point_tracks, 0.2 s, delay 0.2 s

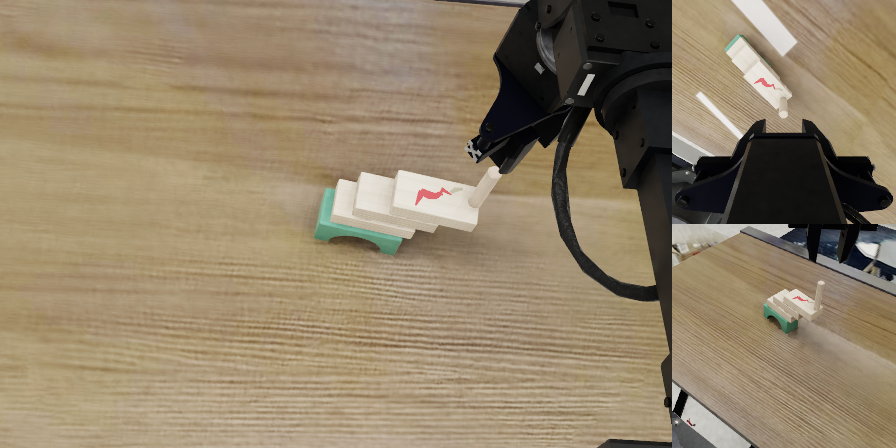R 109 -52 665, -17 39 91, 77 -52 37, 29. Camera 729, 16 -40 -90
0: (597.2, 23.6, 0.557)
1: (490.6, 156.1, 0.656)
2: (549.7, 115.8, 0.674)

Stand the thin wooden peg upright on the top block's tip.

done
